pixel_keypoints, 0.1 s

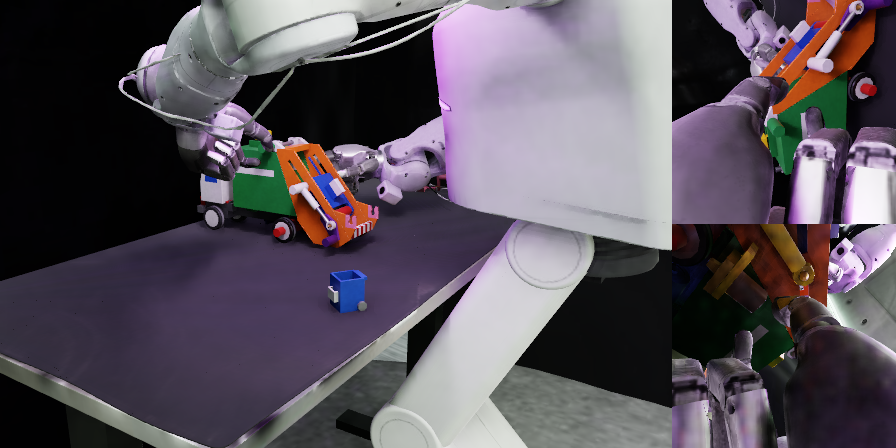R -21 -95 1241, -49 42 -76, 86 11 -49, 28, tips -40 -76 199, -36 -111 197, -18 -75 99, 1 -78 91, 19 -87 80. L -120 -112 1008, 78 31 55, -62 55 56, 25, tips -43 78 196, -41 112 196, -17 75 101, 3 76 93, 21 82 84. Camera 338, 0 -97 -26

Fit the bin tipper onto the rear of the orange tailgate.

R519398503480426504503428502t500500500i500501500 L360354500418411501435384499t500501500i500500500
